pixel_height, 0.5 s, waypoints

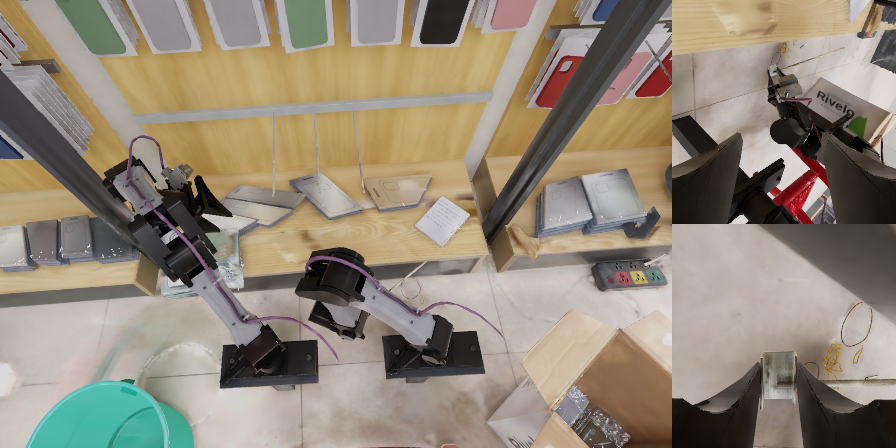R 39 1170 356, 6 75 66, 76 -47 46, 26. L -305 863 484, 66 69 29, 64 -72 26, 60. Camera 1282, -2 88 48, 100 2 0

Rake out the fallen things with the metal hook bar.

R358292162506458470474 L220220419500500499499
